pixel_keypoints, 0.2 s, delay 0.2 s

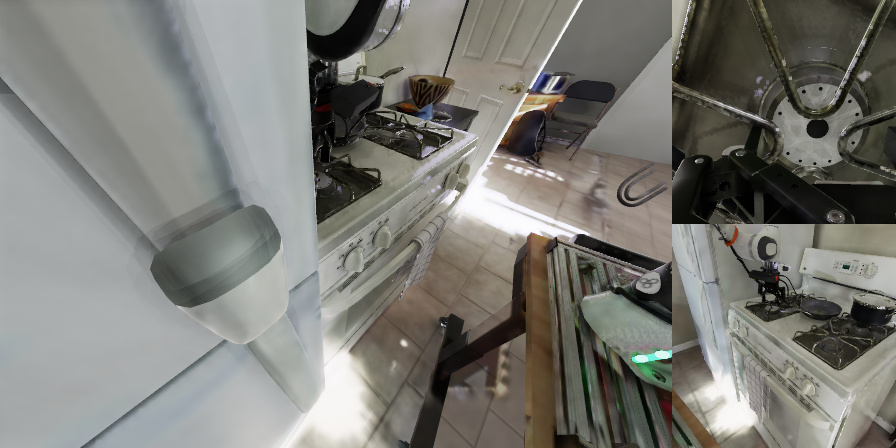R -45 -116 480, -2 72 69, -41 63 -66, 88. Camera 276, 2 -72 -70

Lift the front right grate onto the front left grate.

R497256410506350432485375422
